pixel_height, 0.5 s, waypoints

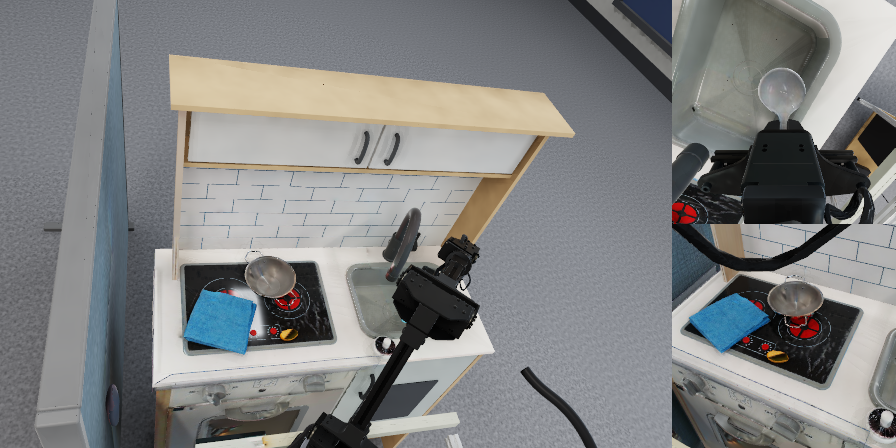R 390 770 575, 2 100 4, 64 2 -77, 9. Camera 912, 18 71 68, 97 -25 0

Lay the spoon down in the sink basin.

R423305049497503502491
